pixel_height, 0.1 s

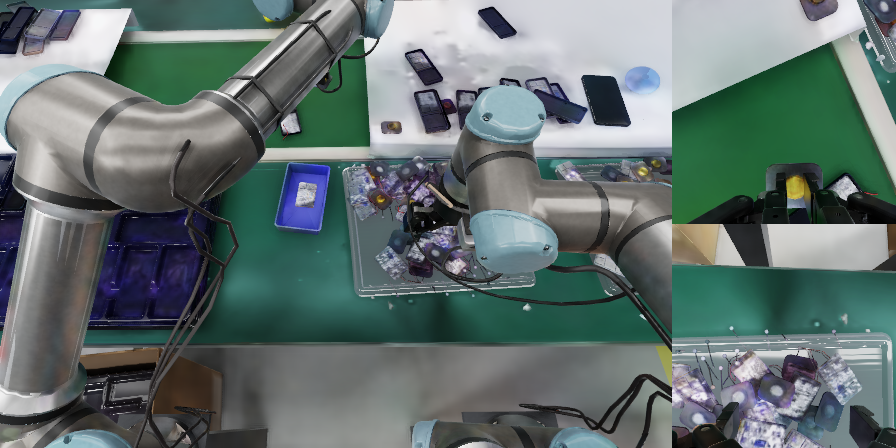R 183 620 292, 0 100 0, -100 0 -1, 87. L -38 635 716, 0 100 -1, -39 -1 -92, 18. Camera 756, -1 89 46, 100 1 0

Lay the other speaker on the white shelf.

R441237136500500500501 L361082123500554500483
